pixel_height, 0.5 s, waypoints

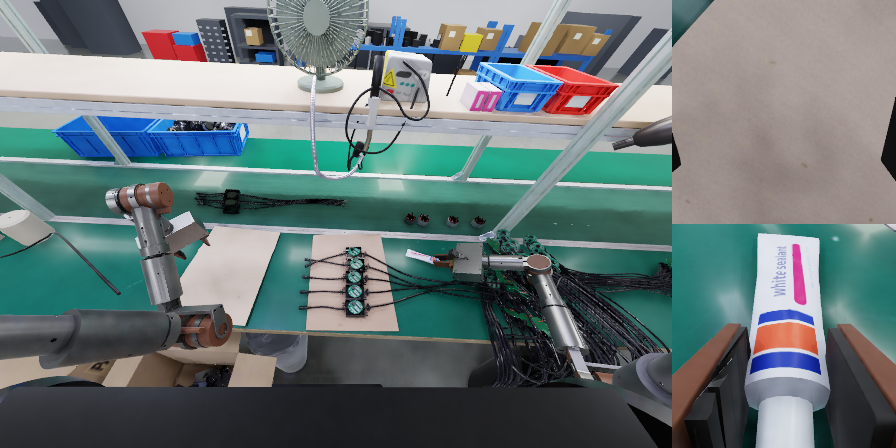R 420 693 455, -74 55 38, 46 1 89, 24. L -448 595 420, 0 97 26, 79 -16 59, 72. Base. Head 0 49. Camera 720, 3 74 67, 100 -4 0

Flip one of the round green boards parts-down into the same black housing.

R438260028500500500515 L195248125500500500500
